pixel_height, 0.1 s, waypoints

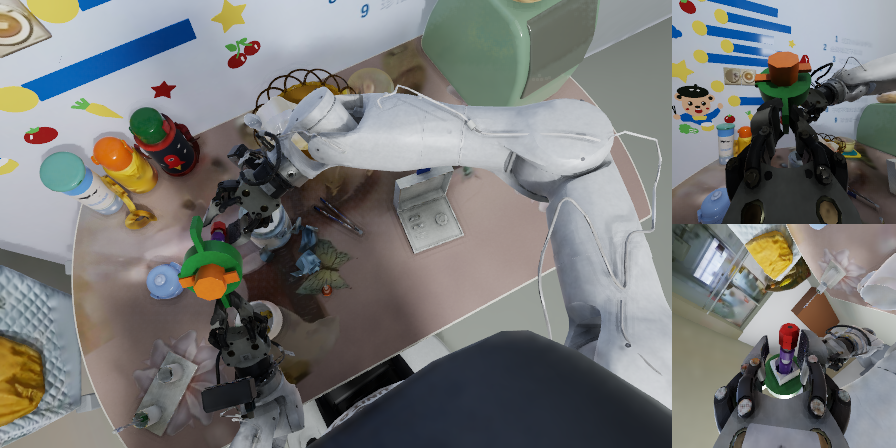R -194 643 160, -75 36 -55, 62 66 -42, 41. L -167 627 49, -22 -60 76, 97 -4 25, 8. Camera 914, 0 97 26, 100 0 0

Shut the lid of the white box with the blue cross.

R231218276501501499501 L227298287501500500492
